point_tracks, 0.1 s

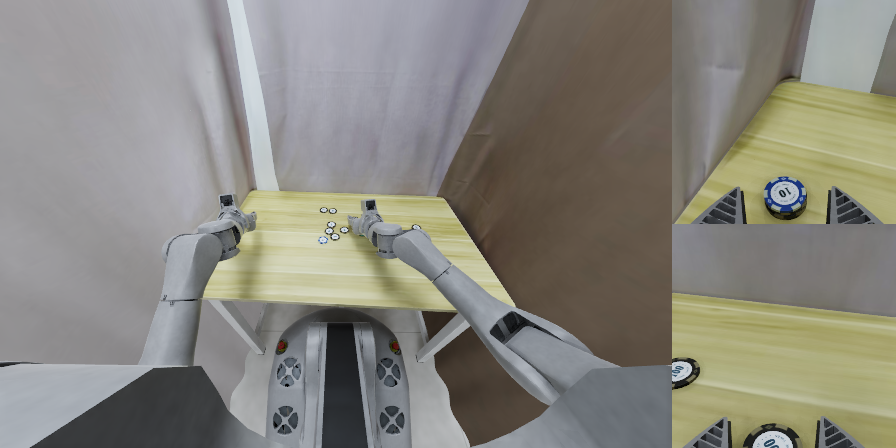R 87 -29 843, -16 -21 96, 98 -11 14, 51. L -352 -32 754, -26 -20 94, 95 -19 23, 51. Base. Camera 571, 1 -74 -68
0: (364.4, 222.9, 0.727)
1: (348.1, 218.1, 0.838)
2: (363.9, 216.4, 0.848)
10: (239.3, 221.4, 0.641)
11: (255.3, 214.1, 0.762)
12: (235.8, 217.5, 0.746)
base: (0.000, 0.000, 0.000)

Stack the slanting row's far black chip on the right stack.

0: (364.1, 223.5, 0.730)
1: (347.8, 218.7, 0.841)
2: (363.8, 216.9, 0.851)
10: (239.2, 221.3, 0.641)
11: (255.3, 214.1, 0.762)
12: (235.7, 217.4, 0.746)
